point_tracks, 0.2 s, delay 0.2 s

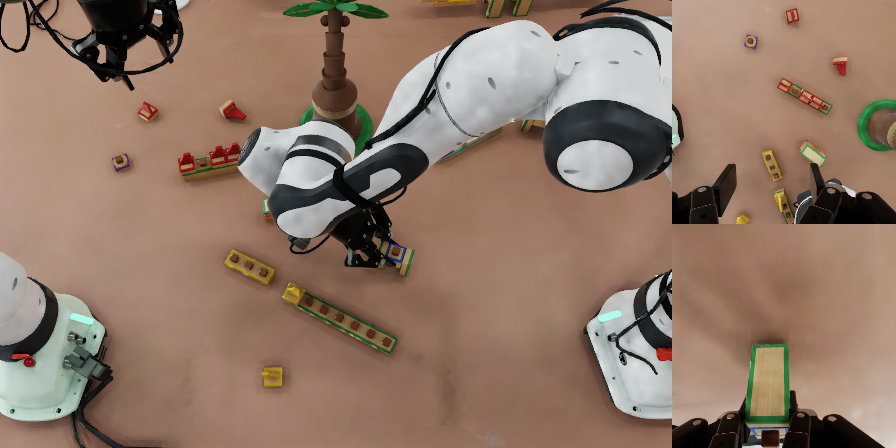R 103 56 1060, 68 50 54, 33 -86 38, 32. L -264 -216 802, 2 40 92, 74 -62 26, 65. Camera 1048, -2 -40 -92
0: (348.3, 221.9, 0.995)
1: (387.3, 266.7, 1.050)
2: (395.4, 242.0, 1.070)
10: (116.1, 5.9, 0.692)
11: (172.4, 53.5, 0.812)
12: (122.8, 86.9, 0.791)

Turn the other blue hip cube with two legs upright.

0: (347.1, 221.5, 1.001)
1: (389.0, 257.8, 1.062)
2: (392.1, 248.2, 1.069)
10: (115.9, 5.9, 0.692)
11: (172.3, 53.6, 0.813)
12: (122.7, 87.0, 0.791)
